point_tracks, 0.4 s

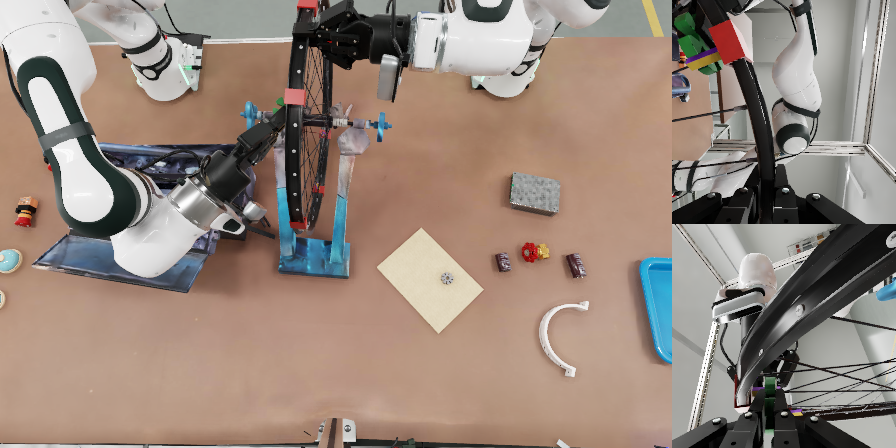R -87 -180 674, 70 -71 2, -4 -1 100, 10. L -56 -310 656, -99 -10 6, -3 -32 -95, 13. Camera 1062, -1 -33 -94
0: (233.5, 167.4, 0.671)
1: (283.1, 114.4, 0.659)
2: (284.7, 119.0, 0.689)
10: (375.1, 39.3, 0.648)
11: (300.6, 26.2, 0.640)
12: (302.8, 41.6, 0.671)

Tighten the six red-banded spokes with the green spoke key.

0: (237.4, 163.1, 0.670)
1: (287.9, 111.1, 0.663)
2: (288.8, 114.3, 0.683)
10: (378.4, 40.8, 0.648)
11: (304.3, 31.4, 0.646)
12: (305.6, 40.8, 0.665)
